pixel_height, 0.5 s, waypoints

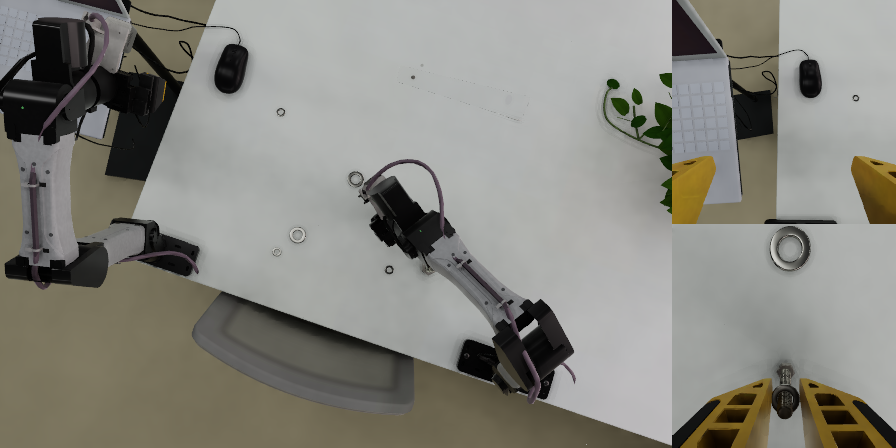R 109 1188 122, -20 95 23, 78 1 62, 17. L -347 932 331, 16 87 47, 95 0 -32, 94. Camera 1246, 0 100 9, 100 0 0

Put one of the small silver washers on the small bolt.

R386216043504500504483 L126075315
